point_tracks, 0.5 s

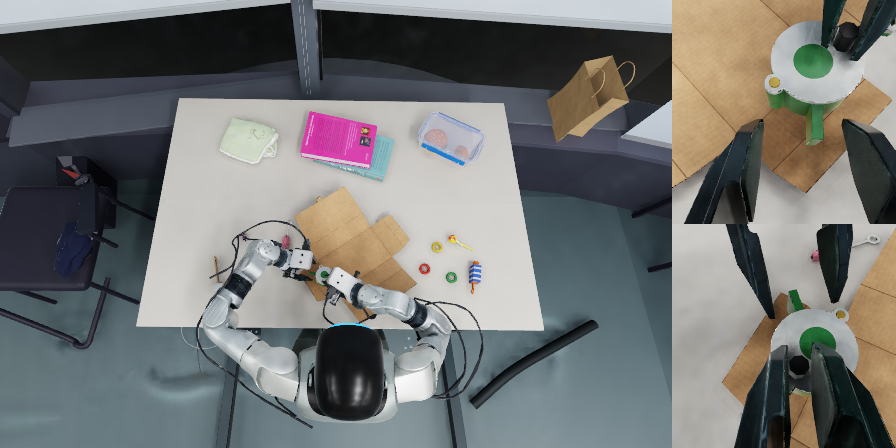R -26 155 985, -74 -19 64, 49 -81 32, 10. L -72 134 1013, 69 38 62, -19 92 -35, 43. Camera 1079, 1 -33 -94
0: (360.4, 293.5, 0.908)
1: (323.8, 284.6, 0.980)
2: (329.1, 275.3, 0.990)
10: (277.8, 257.2, 0.938)
11: (308.4, 281.5, 1.002)
12: (313.2, 260.2, 1.024)

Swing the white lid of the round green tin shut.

0: (360.7, 293.5, 0.906)
1: (324.9, 283.0, 0.980)
2: (329.3, 275.6, 0.988)
10: (264.4, 252.8, 0.902)
11: (299.0, 275.2, 0.968)
12: (301.6, 252.7, 0.991)
